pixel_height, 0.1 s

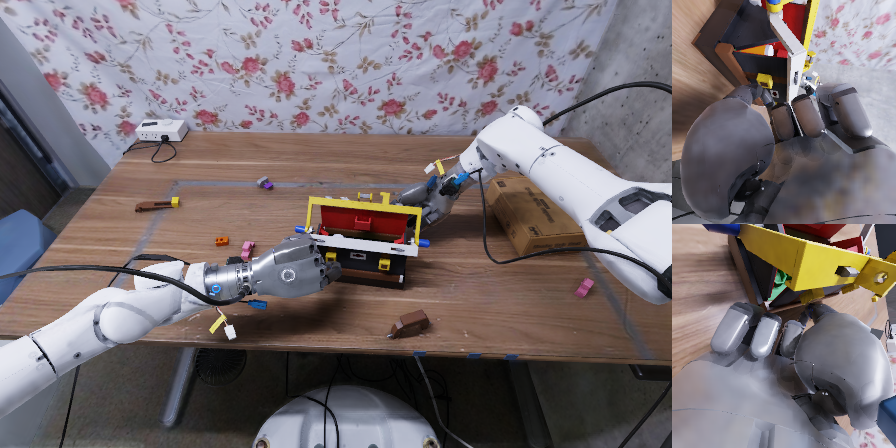R 95 552 533, -87 28 -40, -20 -95 -23, 0, tips -32 -157 228, -34 -163 228, -13 -138 139, 5 -143 129, 24 -149 124. L -21 533 389, 38 58 72, 81 -59 4, 0, tips -47 164 216, -49 169 219, -25 148 130, -6 153 123, 13 163 111. Camera 617, -1 73 69, 100 1 0

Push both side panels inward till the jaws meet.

R381221065499501501500t500501500i500500500r500500500 L328266083i500499500
